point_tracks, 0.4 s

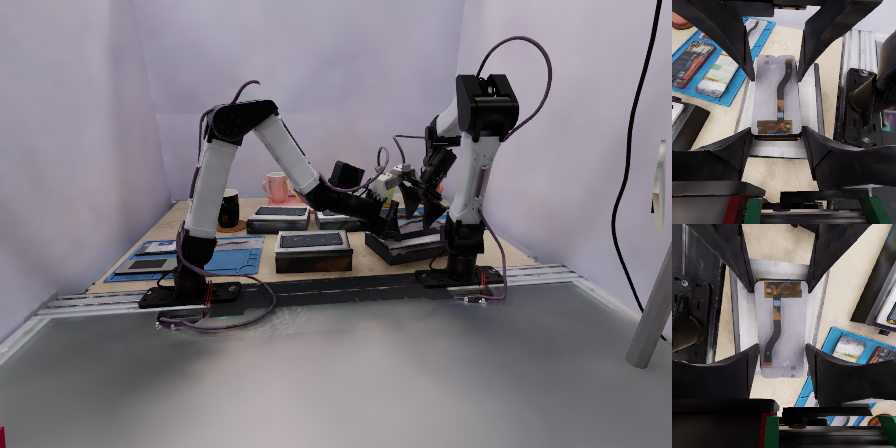R 225 -13 946, -52 85 10, -41 -36 84, 72. L 147 17 919, 85 21 48, 40 33 -85, 75. Camera 419, 0 -93 -36
0: (439.9, 182.6, 0.934)
1: (426.7, 225.2, 0.908)
2: (406.5, 213.8, 0.985)
10: (353.8, 220.6, 0.861)
11: (400.0, 236.5, 0.878)
12: (381.2, 224.5, 0.959)

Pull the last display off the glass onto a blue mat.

0: (446.6, 174.1, 0.926)
1: (430.1, 215.6, 0.905)
2: (413.7, 206.2, 0.977)
10: (354.2, 218.5, 0.859)
11: (401.7, 235.4, 0.870)
12: (380.8, 222.1, 0.961)
